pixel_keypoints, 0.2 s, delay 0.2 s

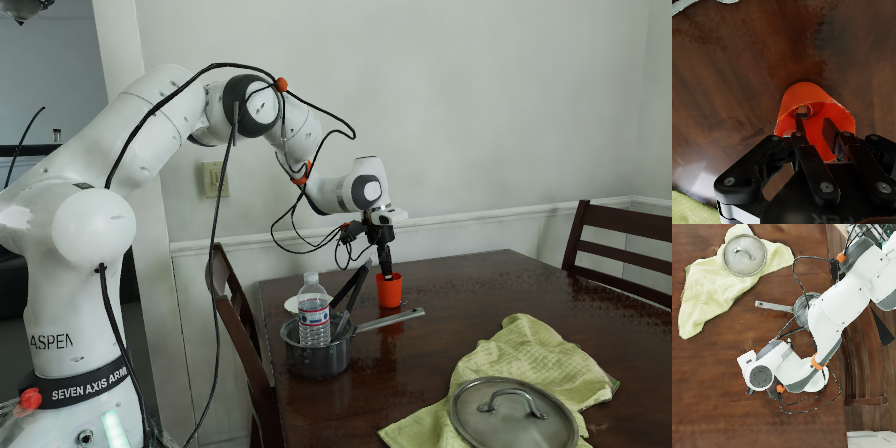R 148 158 1145, 19 96 19, 9 -21 97, 27. Camera 478, -5 -98 -21

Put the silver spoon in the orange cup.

R543492487551557491551551484
